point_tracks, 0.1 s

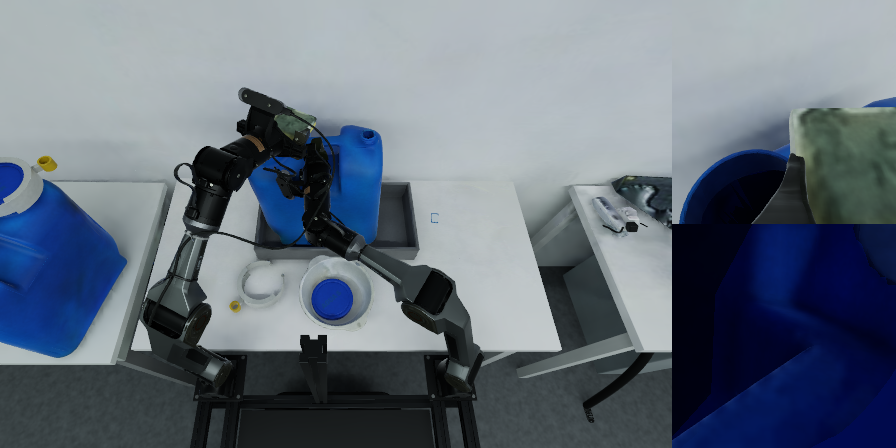R -44 -185 832, -2 -85 52, -15 -51 -85, 18. L -96 -199 720, 38 -52 77, 90 41 -16, 72. Camera 996, 2 -51 -86
0: (316.7, 186.2, 0.769)
1: (318.9, 151.3, 0.848)
2: (315.7, 140.0, 0.816)
10: (256.9, 147.5, 0.628)
11: (308.9, 135.3, 0.713)
12: (269.8, 118.8, 0.728)

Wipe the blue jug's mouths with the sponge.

0: (317.2, 185.9, 0.768)
1: (318.3, 150.2, 0.844)
2: (315.6, 141.0, 0.818)
10: (285.4, 150.2, 0.617)
11: (339.6, 136.2, 0.688)
12: (305.9, 118.4, 0.708)
